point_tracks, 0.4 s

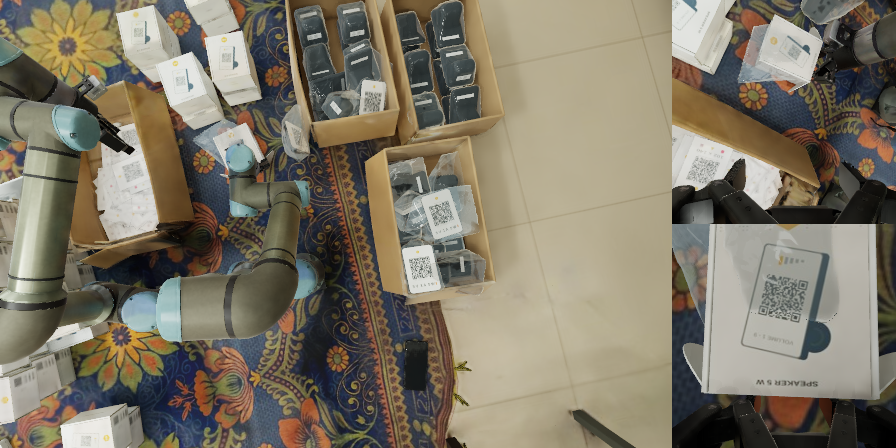R -300 -179 1206, -14 -2 99, 89 -43 12, 59. L -560 -216 894, 22 29 93, 67 65 -36, 88. Camera 1240, 0 -7 -100
0: (248.0, 169.0, 1.087)
1: (241.9, 178.5, 1.201)
2: (262.2, 169.3, 1.211)
10: (83.1, 115.7, 0.782)
11: (133.9, 154.0, 0.874)
12: (115.6, 131.3, 0.913)

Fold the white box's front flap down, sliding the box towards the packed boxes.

0: (243.6, 162.6, 1.088)
1: (238.9, 172.2, 1.204)
2: (259.2, 163.1, 1.210)
10: (83.3, 115.6, 0.782)
11: (133.9, 154.0, 0.875)
12: (115.7, 131.3, 0.913)
